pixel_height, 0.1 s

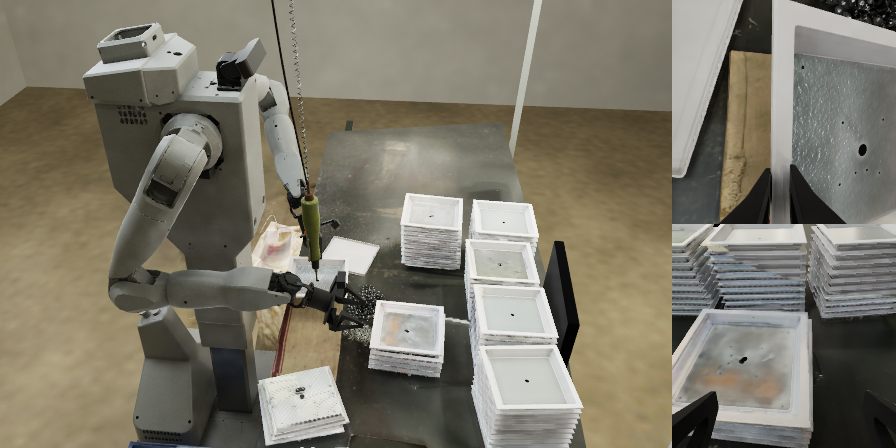R 65 1140 1238, 94 34 -8, -9 1 -100, 89. L -59 1270 1664, 32 85 -43, -5 -44 -90, 12. Camera 1349, 0 56 83, 100 0 0

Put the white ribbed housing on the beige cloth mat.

R361313211 L319258073498501500488
